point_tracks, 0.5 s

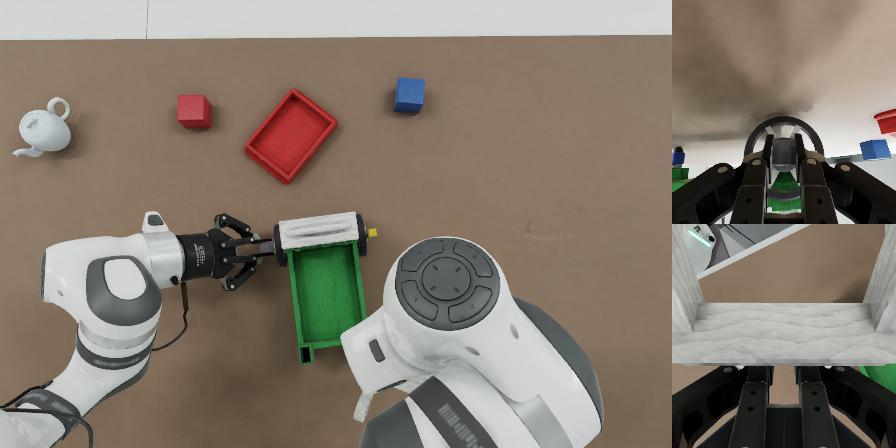R 118 179 615, 14 41 90, -92 -29 27, 20. L -129 43 831, 76 -7 65, -13 -99 4, 21. Camera 873, 0 -12 -99
0: (427.9, 340.1, 0.507)
1: (438.6, 362.2, 0.610)
2: (409.4, 351.3, 0.621)
10: (202.4, 255.5, 0.753)
11: (263.6, 236.5, 0.831)
12: (266.4, 258.9, 0.830)

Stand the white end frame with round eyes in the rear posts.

0: (329.9, 310.1, 0.556)
1: (344.9, 357.9, 0.641)
2: (330.7, 359.3, 0.642)
10: (202.5, 255.7, 0.753)
11: (264.4, 242.3, 0.831)
12: (265.8, 253.4, 0.830)
